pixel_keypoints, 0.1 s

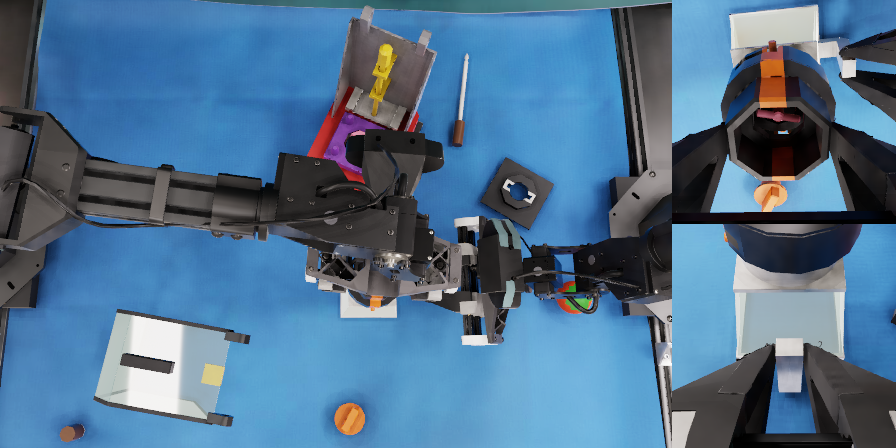R 102 78 746, -87 11 47, 0 -97 22, 14. L 45 58 660, -2 23 97, 100 8 0, 51. Camera 790, 1 -22 -97

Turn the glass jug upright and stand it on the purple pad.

R676582500581603502580580498 L550551504553581503526578503
